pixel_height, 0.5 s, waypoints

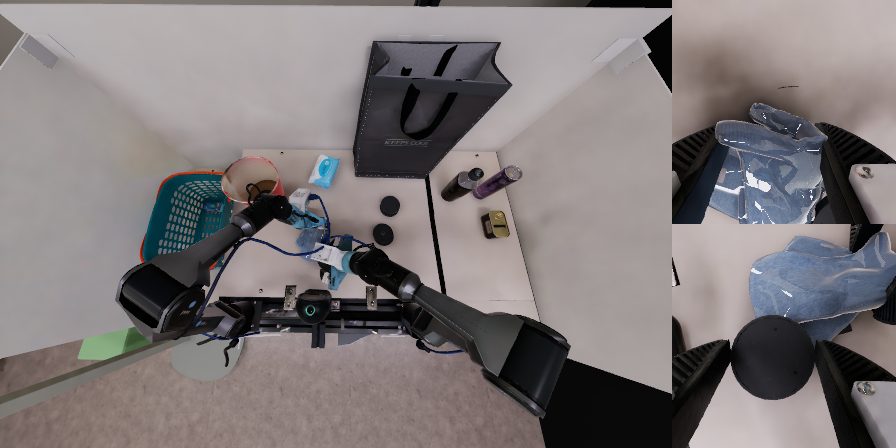R -27 638 64, -44 89 13, 30 1 95, 74. L -76 658 184, 35 93 5, 92 -34 -20, 72. Camera 690, 0 96 28, 100 0 0

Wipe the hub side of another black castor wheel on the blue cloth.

R331243059499500499481 L315227032499501500473
